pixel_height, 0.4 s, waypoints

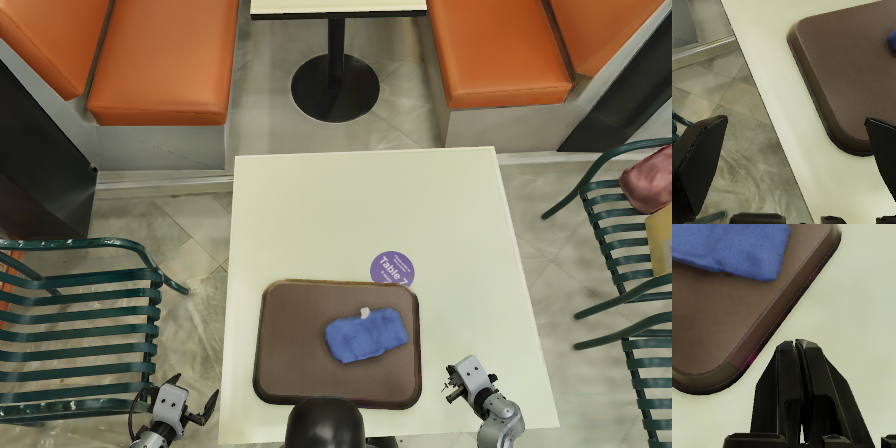R 271 1049 130, -39 69 60, 85 3 52, 0. L -272 976 88, 30 57 77, 93 0 -37, 82. Camera 1173, 1 91 42, 100 -1 0

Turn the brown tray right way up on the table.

R442364081494488495500
